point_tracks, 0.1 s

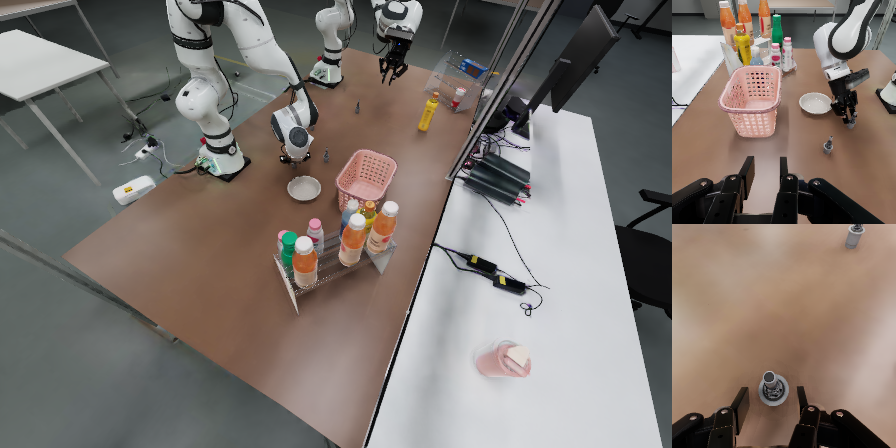R -203 -302 1231, -21 2 98, 96 -19 21, 49. L 230 -646 1139, -36 93 0, -92 -36 19, 28. Camera 876, 7 -59 -81
0: (295.7, 154.9, 1.114)
1: (287.2, 163.0, 1.224)
2: (301.3, 161.1, 1.239)
10: (396.7, 55.8, 1.139)
11: (381.9, 79.3, 1.144)
12: (392.1, 82.0, 1.135)

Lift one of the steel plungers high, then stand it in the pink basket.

0: (295.9, 155.8, 1.126)
1: (287.3, 163.8, 1.235)
2: (301.3, 161.8, 1.251)
10: (396.6, 55.5, 1.139)
11: (381.9, 79.1, 1.144)
12: (392.0, 81.7, 1.135)
